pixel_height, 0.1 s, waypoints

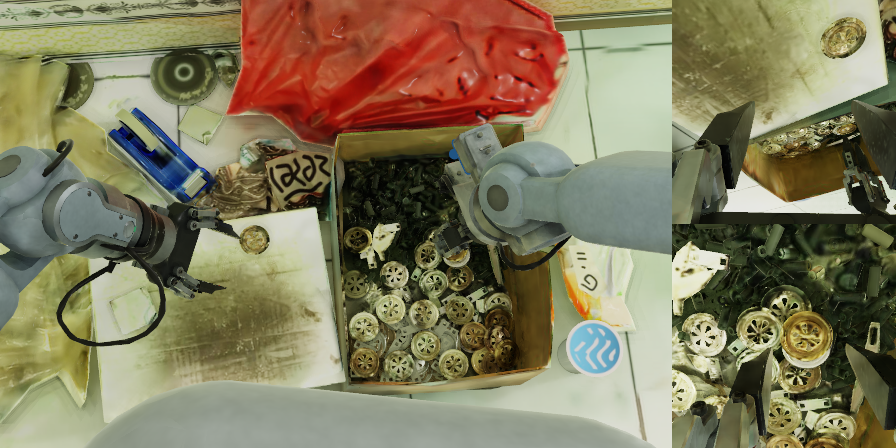R 164 1112 258, -9 100 4, 91 7 40, 49. L -130 999 208, 47 88 -1, 27 -14 95, 59. Camera 1178, 0 97 25, 100 0 0

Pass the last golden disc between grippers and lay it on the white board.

R457245051500500500501 L226260180500500500499
